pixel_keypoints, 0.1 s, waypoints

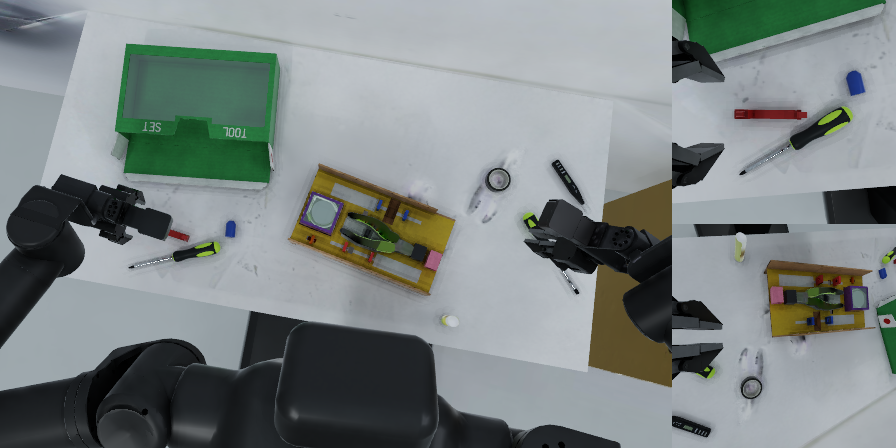R 356 26 989, -38 -7 92, 43 -90 11, 14. L -406 -12 1109, 0 13 99, -31 94 -12, 65. Camera 1191, 0 -14 -99

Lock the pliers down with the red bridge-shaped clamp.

R753533501695537501704507501 L277479515295513515305472512
